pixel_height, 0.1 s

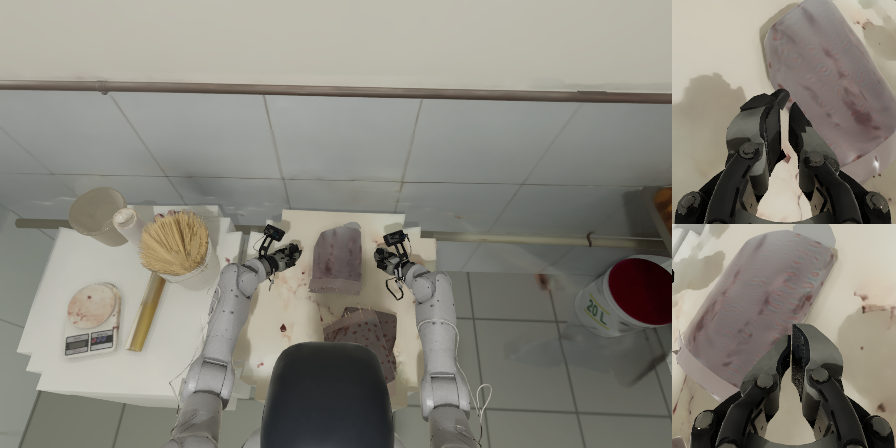R 120 1232 547, -61 48 63, 79 40 46, 0. L -142 1237 558, 64 50 58, 76 -39 -52, 0. Camera 1319, -1 88 48, 100 1 0

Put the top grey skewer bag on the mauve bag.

R377259125499496500500 L295259124500497498500
